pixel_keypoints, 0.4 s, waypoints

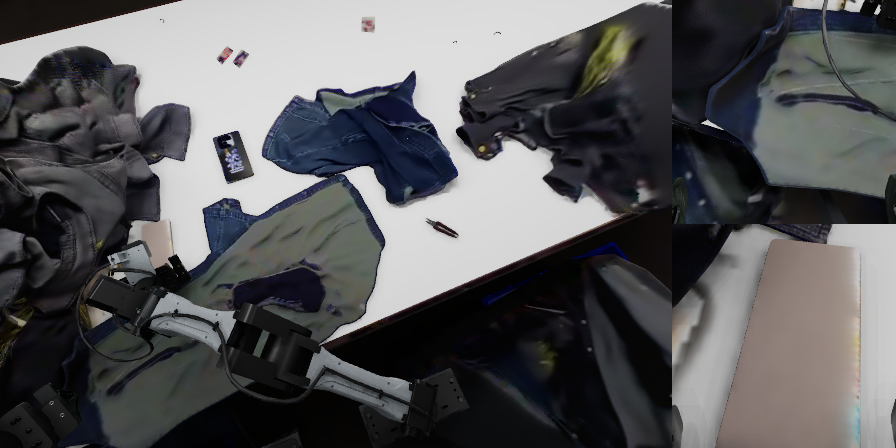R -419 103 830, -35 -35 87, 89 -42 19, 97. L -421 281 504, -26 11 96, 76 -59 27, 98. Camera 826, 0 -43 -90

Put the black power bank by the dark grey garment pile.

R320607527299589525349552526 L145863500
